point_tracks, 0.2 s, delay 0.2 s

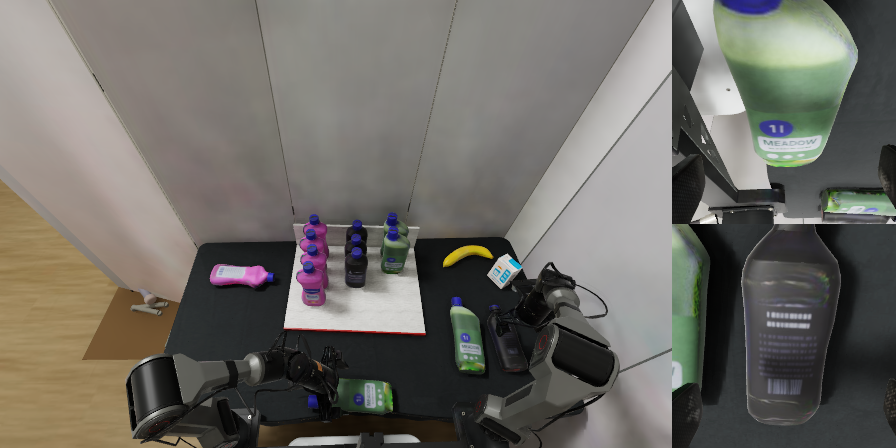R 507 293 879, 3 70 71, 100 -8 4, 99. L 17 418 798, 53 57 63, 4 -76 65, 99. Camera 975, -2 -65 -76
0: (535.8, 306.8, 0.794)
1: (496.9, 331.2, 0.876)
2: (538.4, 327.1, 0.881)
10: (315.6, 376.2, 0.722)
11: (343.2, 364.3, 0.836)
12: (342.1, 415.9, 0.759)

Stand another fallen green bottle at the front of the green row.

0: (535.8, 306.8, 0.794)
1: (496.9, 331.2, 0.876)
2: (538.5, 327.1, 0.881)
10: (331.4, 383.3, 0.760)
11: (350.6, 371.5, 0.880)
12: (349.8, 421.4, 0.802)
